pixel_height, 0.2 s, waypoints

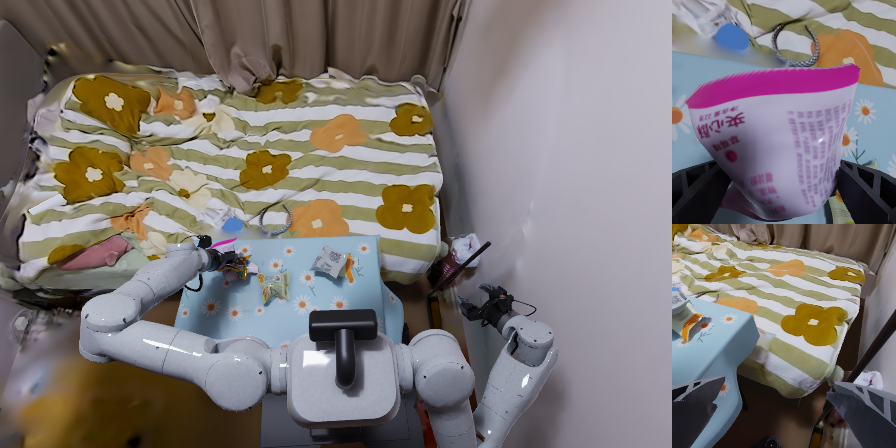R 432 1142 375, -33 58 74, 92 2 39, 79. L -356 1246 522, 22 89 41, 96 -27 6, 63. Camera 1383, 2 88 47, 100 -2 0

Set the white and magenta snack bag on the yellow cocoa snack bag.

L226260130500500500497
